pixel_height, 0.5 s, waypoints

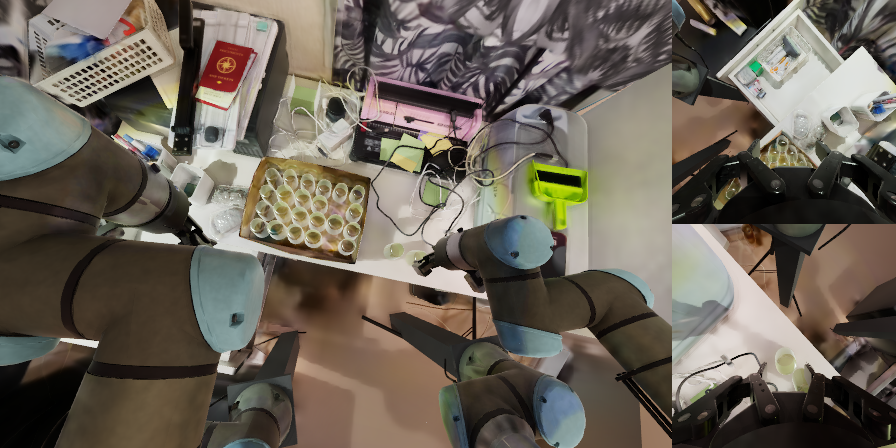R 289 631 47, 0 100 0, -82 0 -57, 62. L -223 480 92, -2 100 -2, -57 0 82, 88. Camera 722, 8 98 20, 100 -8 0

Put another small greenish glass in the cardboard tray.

R421258058500500500499 L199226242500500500500
